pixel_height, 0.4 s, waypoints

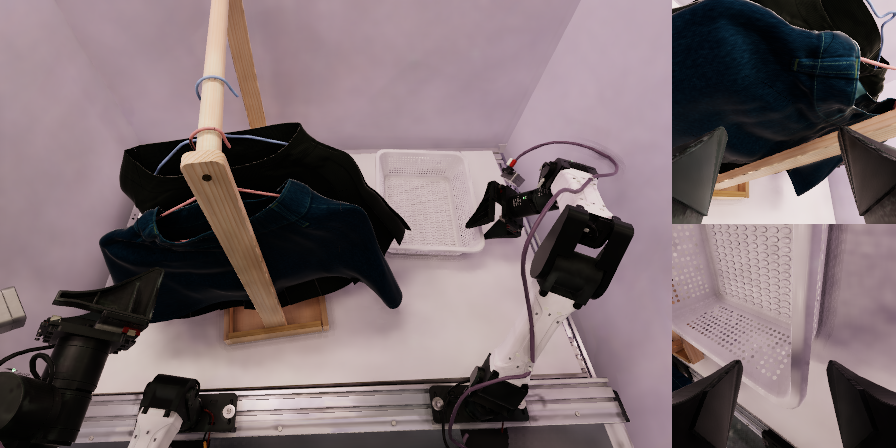R 363 754 502, -59 76 28, 79 62 -3, 70. L -281 473 216, 3 1 100, 63 -78 -1, 91. Camera 853, 0 83 56, 100 0 0

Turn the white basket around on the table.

R476230082499503500494 L141285380
